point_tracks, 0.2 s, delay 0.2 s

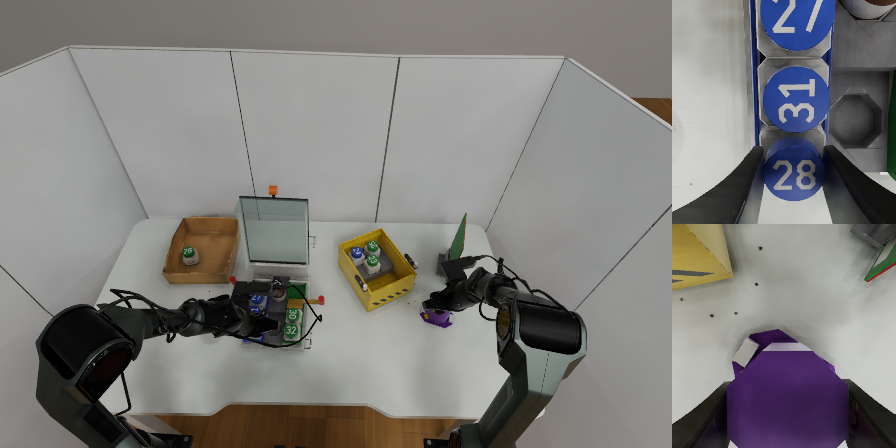R 285 209 948, -11 36 92, 97 -17 19, 57. L -212 257 895, 3 37 93, 100 4 -5, 33. Camera 923, 2 -65 -76
0: (463.4, 294.7, 0.837)
1: (430.0, 305.9, 0.941)
2: (456.4, 299.7, 0.956)
10: (237.5, 321.3, 0.783)
11: (261.5, 327.2, 0.893)
12: (240.8, 326.1, 0.896)

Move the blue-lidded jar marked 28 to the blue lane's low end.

0: (458.2, 295.4, 0.835)
1: (436.1, 302.8, 0.947)
2: (449.6, 303.2, 0.947)
10: (239.0, 322.3, 0.783)
11: (254.7, 327.8, 0.894)
12: (246.8, 327.3, 0.895)
